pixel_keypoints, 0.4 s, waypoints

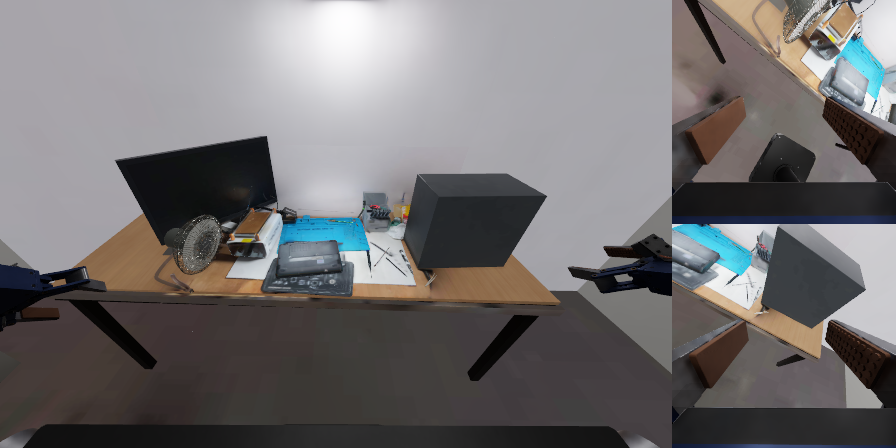R 503 74 433, -1 6 100, 88 -47 4, 75. L -495 148 423, -1 38 92, 81 -54 23, 75. Base. Camera 730, 1 -82 -57

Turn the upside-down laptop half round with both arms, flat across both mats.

R847569500 L159606500273592500220637500 B519506502
